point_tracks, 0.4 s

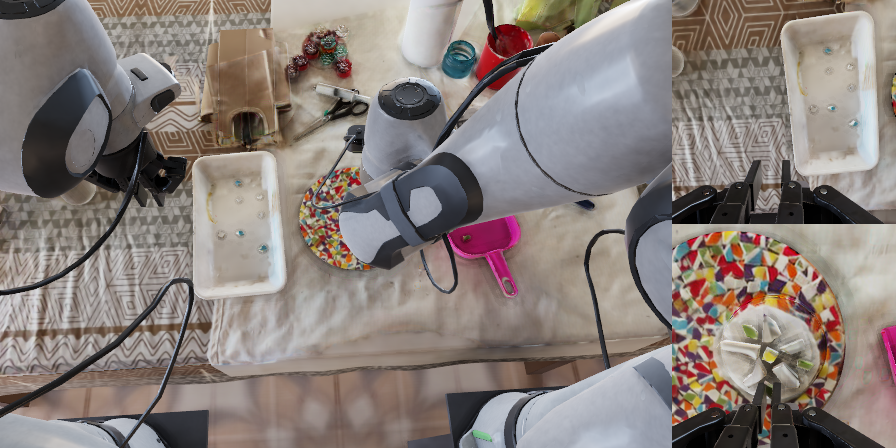R 72 5 894, -2 41 91, 100 0 2, 8. L -258 -39 731, -3 41 91, 100 0 3, 21. Camera 863, 2 -41 -91
0: (385.8, 194.4, 0.785)
1: (370.1, 227.1, 0.894)
2: (386.7, 227.0, 0.895)
10: (121.2, 149.7, 0.621)
11: (165.8, 196.2, 0.731)
12: (136.3, 196.0, 0.730)

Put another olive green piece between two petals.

0: (387.4, 194.4, 0.782)
1: (374.0, 227.0, 0.891)
2: (385.7, 226.9, 0.892)
10: (121.3, 149.8, 0.621)
11: (166.0, 196.2, 0.731)
12: (136.1, 196.0, 0.730)
